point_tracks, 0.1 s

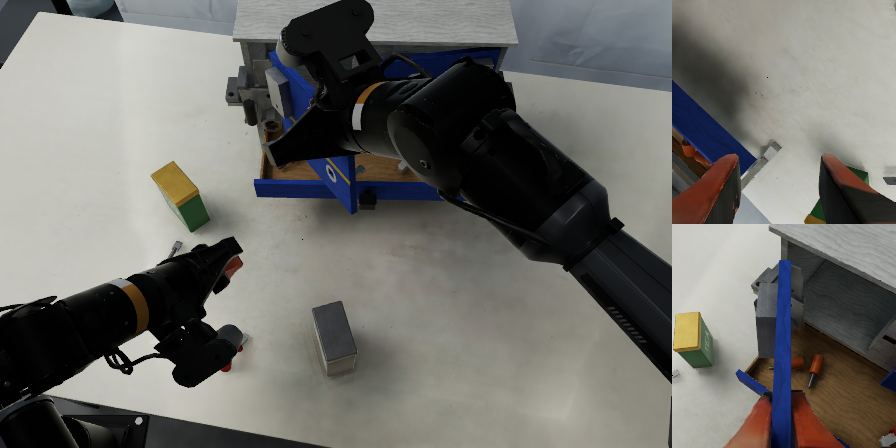R -16 -112 516, -40 -21 89, 85 -45 27, 8. L -141 57 602, 35 -15 93, -75 55 37, 41. Camera 704, 1 -47 -88
0: (374.7, 117.8, 0.409)
1: (308.3, 120.6, 0.512)
2: (331.6, 109.9, 0.520)
10: (150.6, 300.5, 0.491)
11: (202.9, 284.2, 0.613)
12: (236.5, 258.5, 0.591)

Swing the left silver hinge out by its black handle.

0: (368.5, 116.8, 0.412)
1: (309.3, 111.0, 0.516)
2: (326.3, 104.1, 0.521)
10: (161.7, 285.0, 0.494)
11: (230.1, 278.8, 0.610)
12: (248.4, 239.0, 0.587)
